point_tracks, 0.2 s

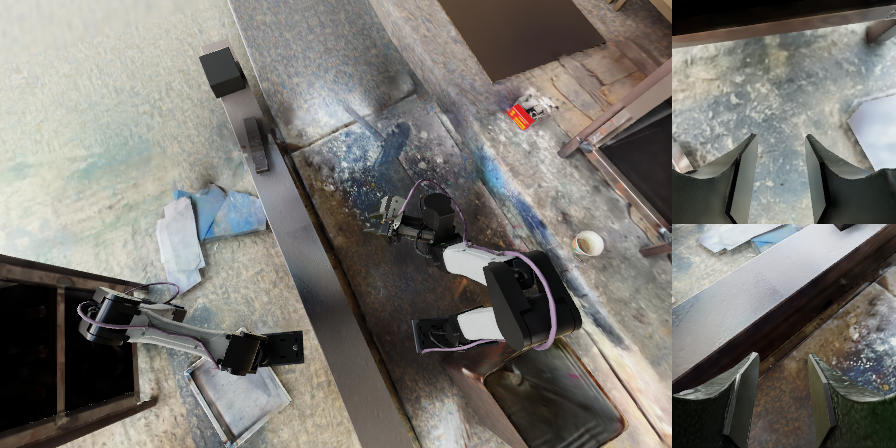R 92 -1 858, -91 -19 38, 30 -92 26, 40. L -600 329 1073, -71 32 63, -12 -93 34, 40. Camera 1271, -1 -31 -95
0: (414.7, 232.6, 0.812)
1: (367.2, 234.1, 0.850)
2: (373.2, 213.6, 0.865)
10: (171.9, 316.7, 0.997)
11: (158.7, 312.4, 1.083)
12: (157.5, 330.8, 1.063)

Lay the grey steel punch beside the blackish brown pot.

0: (414.8, 232.6, 0.812)
1: (367.2, 234.2, 0.850)
2: (373.2, 213.5, 0.865)
10: (165.2, 315.1, 0.981)
11: (149.4, 311.2, 1.060)
12: (148.6, 330.2, 1.041)
